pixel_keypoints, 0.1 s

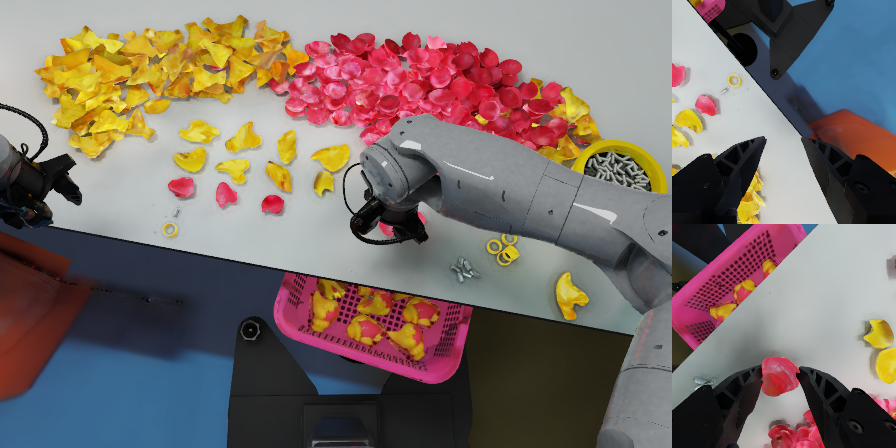R 96 -4 832, 1 32 95, -58 -77 26, 43. L -445 -23 773, 1 32 95, -77 60 -20, 43. Camera 853, -1 -32 -95

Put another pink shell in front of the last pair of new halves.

R558456501554501508547488494 L179434500209499499245461501
